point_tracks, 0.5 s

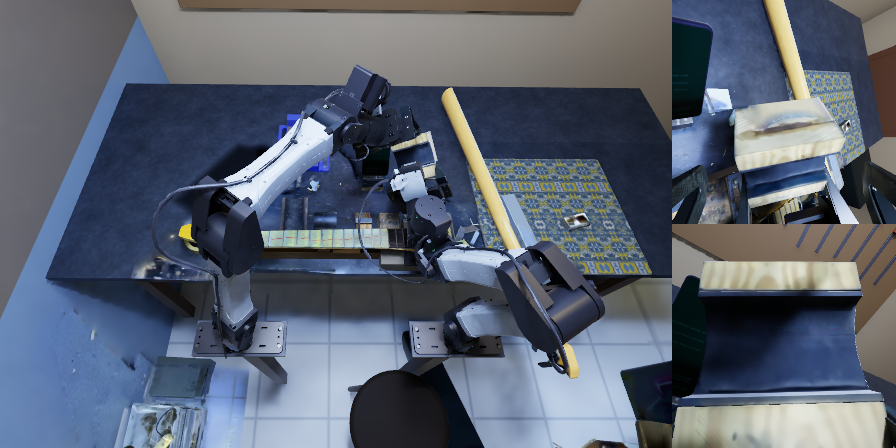R 193 -122 849, 9 -85 52, 87 -19 -45, 86. L 132 -189 794, 64 -4 76, 75 -18 -64, 97. Camera 873, 1 -49 -87
0: (420.1, 214.6, 0.787)
1: (396.9, 177.5, 0.873)
2: (441.0, 166.0, 0.825)
10: (364.5, 129.2, 0.702)
11: (420.3, 128.6, 0.756)
12: (374.6, 146.1, 0.831)

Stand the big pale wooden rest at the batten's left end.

0: (420.1, 214.6, 0.787)
1: (400.7, 176.5, 0.869)
2: (436.8, 167.0, 0.830)
10: (372.0, 130.4, 0.707)
11: (427.4, 130.0, 0.760)
12: (381.1, 147.7, 0.836)
